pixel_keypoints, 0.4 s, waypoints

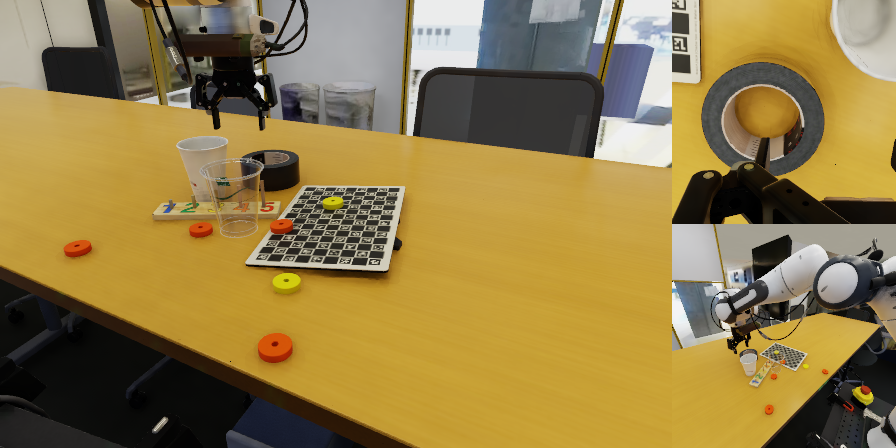R -187 -183 881, 1 90 44, -99 -5 12, 88. Camera 332, -1 -90 -44

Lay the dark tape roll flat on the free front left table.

R406326548429416549394414544
